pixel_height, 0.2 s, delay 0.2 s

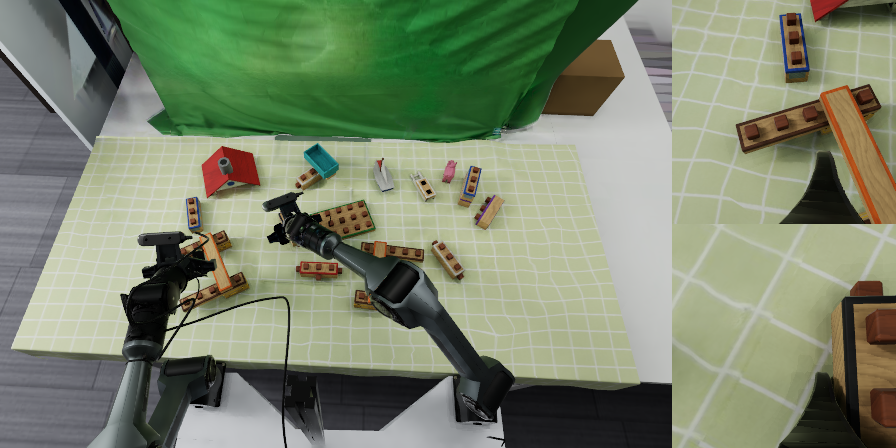R -121 965 481, -21 87 44, 90 -1 45, 44. L -326 820 339, -7 74 67, 99 -1 12, 45. Camera 977, 0 89 46, 100 0 0

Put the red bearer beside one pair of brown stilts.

R291225060498503496502 L196254157496503497510
